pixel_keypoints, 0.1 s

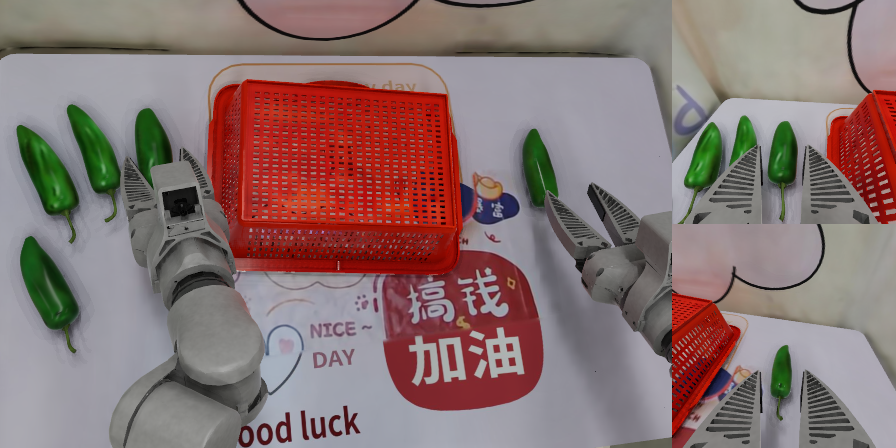R 315 -34 811, -19 -62 76, 98 -17 11, 52. L -220 -74 756, -38 -58 72, 93 -21 31, 56. Camera 799, 18 -25 -95

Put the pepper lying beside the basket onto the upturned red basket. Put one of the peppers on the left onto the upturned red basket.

R769521543697441534747435542 L341492499354401500288418497
